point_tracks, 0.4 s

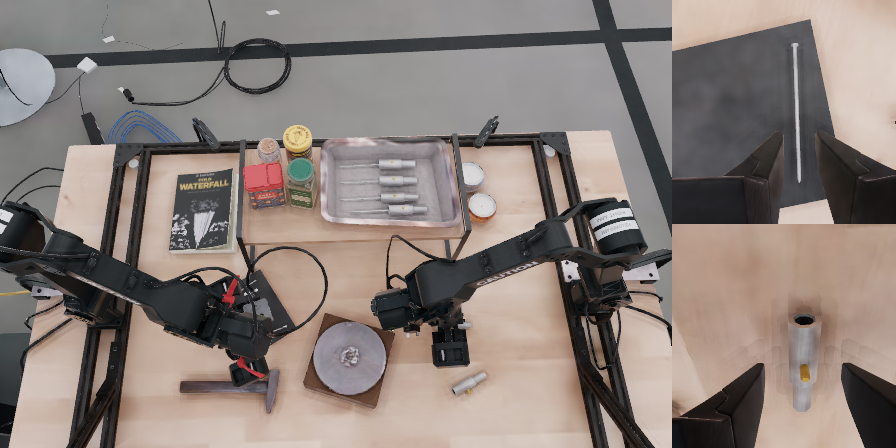R 217 187 1033, 27 39 88, -2 -91 41, 40. L -155 203 1009, 29 27 92, 37 85 -37, 17. Camera 1046, 0 -42 -91
0: (444.8, 306.5, 0.928)
1: (452.4, 338.8, 1.021)
2: (449.1, 307.5, 1.046)
10: (221.1, 328.0, 0.898)
11: (255.3, 343.3, 1.002)
12: (249.1, 325.0, 1.015)

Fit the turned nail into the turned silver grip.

0: (499.2, 303.3, 0.908)
1: (468.6, 335.9, 1.003)
2: (465.1, 307.3, 1.025)
10: (221.1, 328.0, 0.898)
11: (255.4, 343.5, 1.002)
12: (249.1, 325.0, 1.015)
